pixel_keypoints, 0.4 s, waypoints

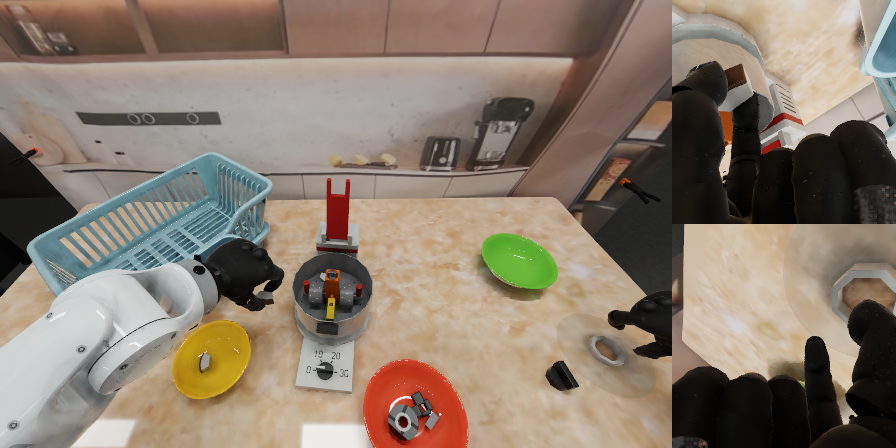R 577 224 549, 0 70 71, 8 71 -70, 36, tips -9 -131 187, -9 -169 186, -10 -141 106, 3 -138 95, 18 -131 88. L -122 129 494, 33 74 59, 21 -66 72, 16, tips -1 141 179, 0 167 176, -14 141 92, 4 140 85, 17 139 82. Camera 615, 0 -70 -71

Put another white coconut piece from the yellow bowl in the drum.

R845626500780648504805694496i500501500l500500500 L448485575475558539468568571m500500500
